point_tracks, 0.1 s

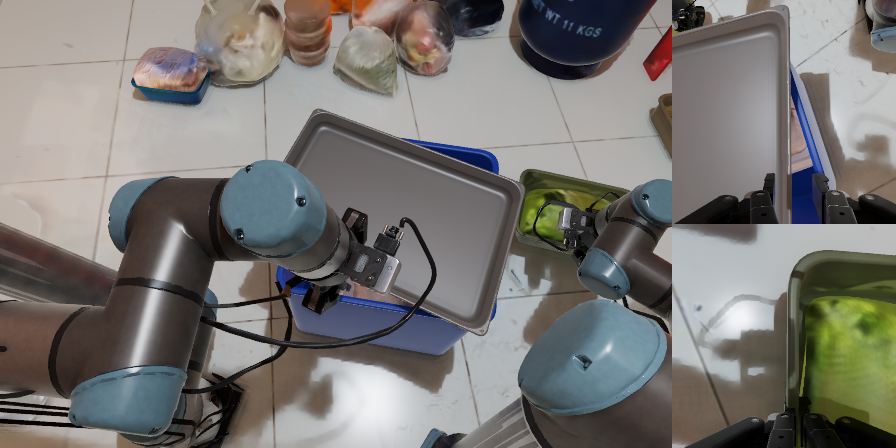R 507 50 1024, 4 27 96, 26 -93 25, 6. L 17 66 668, 22 26 94, -43 89 -14, 34. Camera 1016, 1 -45 -89
0: (600.7, 233.3, 0.908)
1: (572.4, 252.9, 1.021)
2: (574.0, 241.6, 1.027)
10: (327.6, 253.6, 0.555)
11: (339.8, 288.8, 0.664)
12: (356.5, 253.6, 0.672)

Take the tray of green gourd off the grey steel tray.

0: (594.0, 240.1, 0.932)
1: (567.1, 257.4, 1.045)
2: (568.3, 248.7, 1.050)
10: (327.6, 253.6, 0.555)
11: (339.8, 288.6, 0.664)
12: (356.4, 253.7, 0.672)
